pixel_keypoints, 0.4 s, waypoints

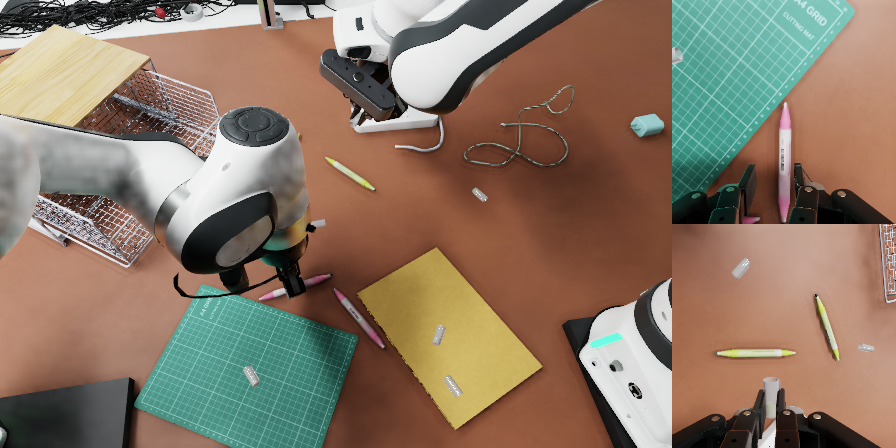R 42 -191 758, -22 36 91, -77 -64 7, 13. L -79 94 722, 1 55 84, -37 -77 51, 35. Camera 716, -3 -53 -85

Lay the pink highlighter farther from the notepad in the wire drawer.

R544270500528344501519333500 L449535534452563532463607530
